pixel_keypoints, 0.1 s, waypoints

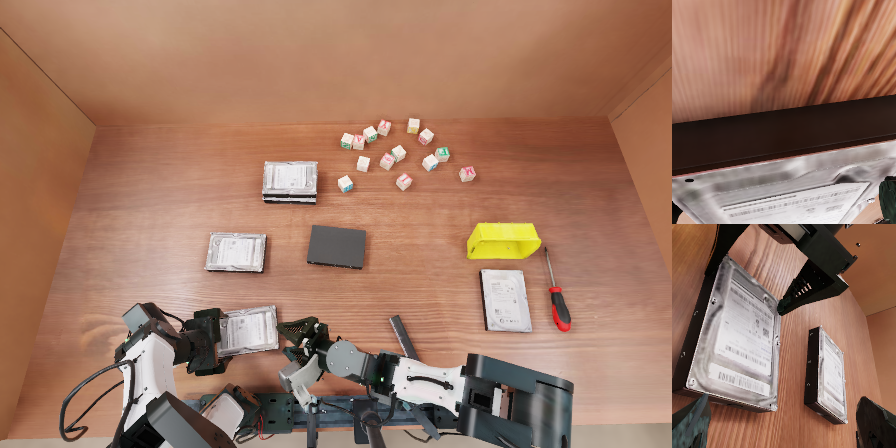R -104 241 744, -88 -15 45, -11 -86 -49, 71. L -249 257 813, 35 15 93, -15 -97 21, 86. Camera 881, 0 -38 -92

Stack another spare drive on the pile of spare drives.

R501700500454694498446651502 L349657508384637512384703481
